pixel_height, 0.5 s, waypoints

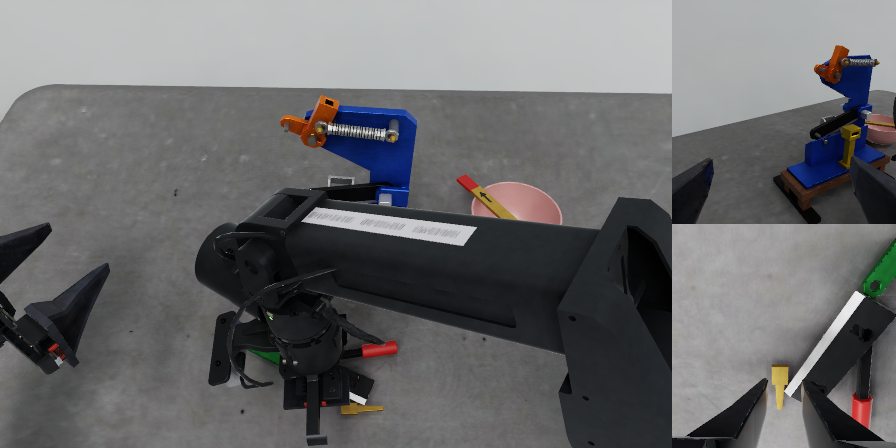R -8 566 284, 14 99 3, -2 -3 100, 19. L -241 407 333, 59 0 81, 81 -1 -59, 80. Camera 618, 0 74 67, 100 0 0

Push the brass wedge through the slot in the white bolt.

R338406011499500500499 L069255211500500500501
